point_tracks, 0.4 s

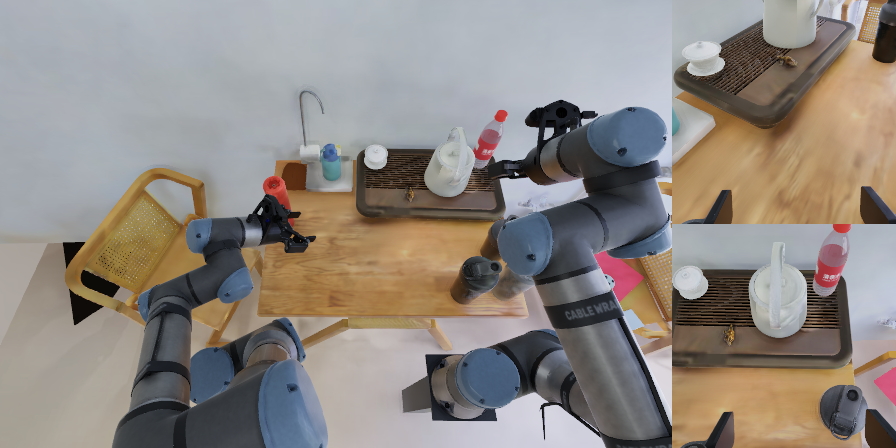R 382 -104 753, 3 3 100, 100 0 -3, 88. L -80 7 979, 71 -6 70, 50 74 -44, 88. Camera 1039, -3 -49 -87
0: (545.9, 164.7, 0.633)
1: (488.6, 175.8, 0.754)
2: (539.5, 175.8, 0.751)
10: (271.0, 229.5, 0.895)
11: (316.4, 241.2, 0.955)
12: (298.5, 212.3, 1.002)

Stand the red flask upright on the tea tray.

10: (225.8, 231.3, 0.915)
11: (273.0, 236.2, 0.984)
12: (252.1, 211.5, 1.026)
